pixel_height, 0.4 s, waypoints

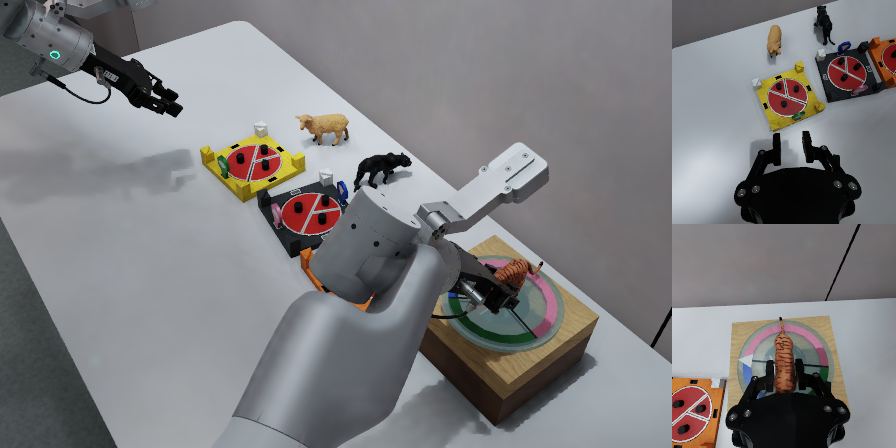R 174 578 495, 60 67 43, 57 1 -82, 26. L -240 564 822, 66 71 23, 33 0 -94, 25. Camera 717, 0 70 71, 100 0 0

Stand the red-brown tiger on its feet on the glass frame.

R496283138499500500531 L169101153500500500501
